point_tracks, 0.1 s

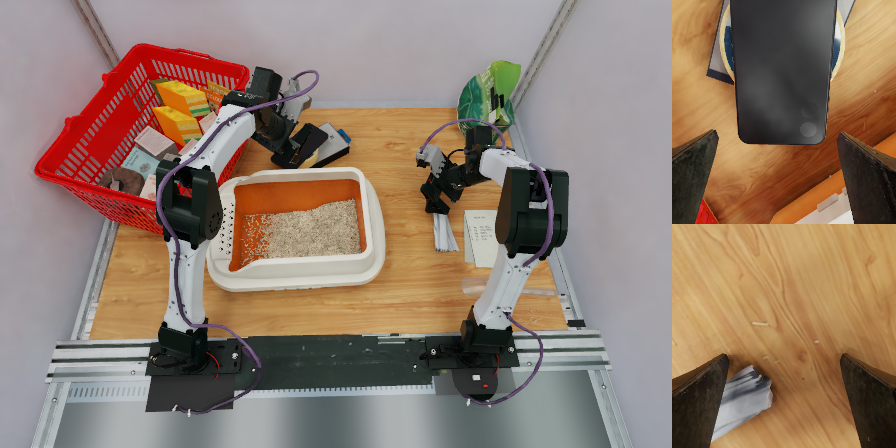R 266 -73 1094, -53 17 83, 45 -78 44, 88. L -137 -191 1045, 29 6 95, 79 54 -28, 88. Camera 934, 2 -49 -87
0: (469.9, 186.3, 0.995)
1: (427.3, 212.4, 1.070)
2: (440.8, 182.6, 1.118)
10: (261.3, 138.3, 0.931)
11: (299.1, 160.8, 1.030)
12: (267.6, 140.3, 1.060)

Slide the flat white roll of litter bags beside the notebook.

0: (471.3, 189.0, 0.970)
1: (426.2, 211.2, 1.051)
2: (445.0, 183.2, 1.095)
10: (261.4, 138.3, 0.931)
11: (299.1, 160.7, 1.030)
12: (267.6, 140.2, 1.060)
